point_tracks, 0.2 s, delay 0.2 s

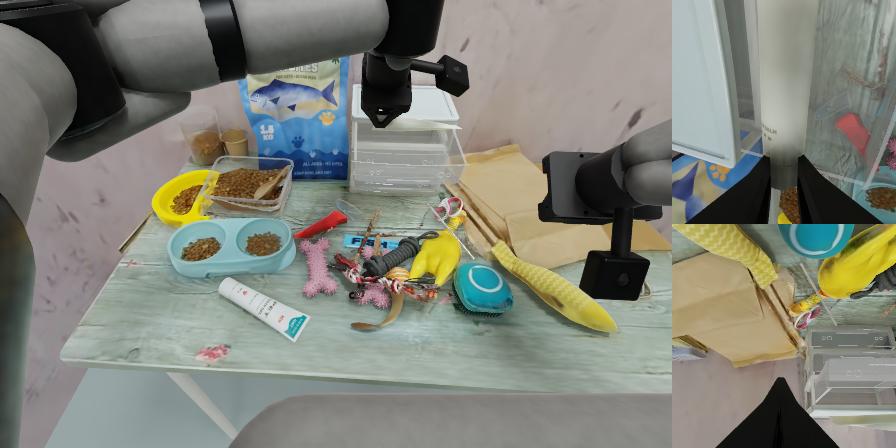R 264 -23 411, 4 16 99, -100 -4 4, 0. L 72 -170 536, 3 38 93, -6 93 -37, 16. Base. Camera 478, 0 -70 -72
0: (631.1, 175.0, 0.292)
1: (557.8, 205.4, 0.410)
2: (541.2, 204.8, 0.411)
10: (389.8, 56.2, 0.425)
11: (380.5, 127.9, 0.529)
12: (380.6, 110.1, 0.543)
base: (0.000, 0.000, 0.000)

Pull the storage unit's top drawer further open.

0: (631.4, 174.7, 0.292)
1: (558.0, 205.2, 0.410)
2: (541.4, 204.6, 0.411)
10: (381.8, 90.6, 0.476)
11: (374.5, 148.6, 0.581)
12: (374.6, 135.2, 0.592)
